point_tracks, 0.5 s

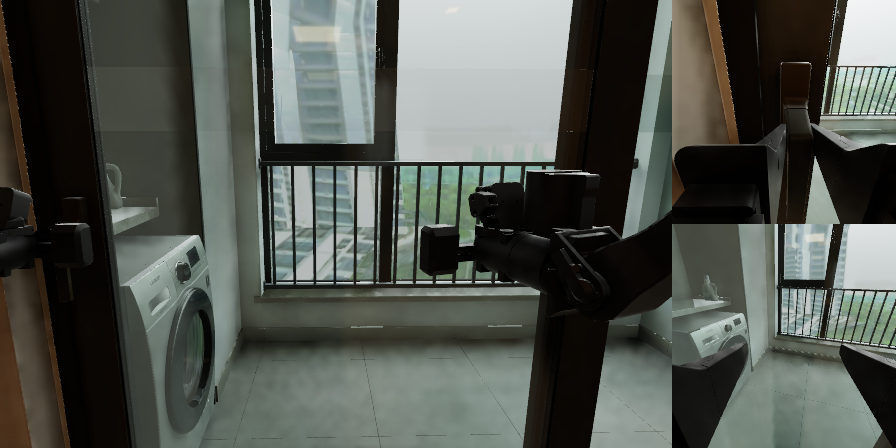R 180 18 581, -28 -17 94, 96 -6 28, 86. L -449 21 628, 1 -15 99, 100 -1 -1, 17. Camera 365, 0 -98 -20
0: (513.4, 255.3, 0.467)
1: (424.3, 238.2, 0.566)
2: (486.3, 233.5, 0.595)
10: (-7.0, 254.3, 0.509)
11: (69.7, 237.1, 0.628)
12: (46.7, 237.2, 0.628)

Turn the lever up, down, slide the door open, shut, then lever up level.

10: (-13.5, 253.3, 0.510)
11: (58.4, 236.1, 0.628)
12: (44.3, 236.3, 0.628)
